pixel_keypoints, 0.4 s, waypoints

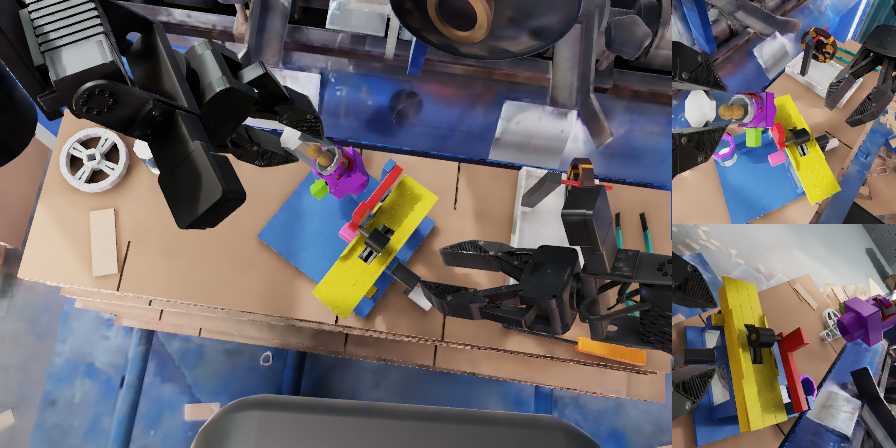R 124 60 701, -78 -7 62, 51 -63 58, 53. L -38 -88 599, 54 12 83, -73 55 40, 32. Camera 773, 0 -25 -97

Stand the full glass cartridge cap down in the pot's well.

R682655526595656582628586548 L454313541466354551500341573
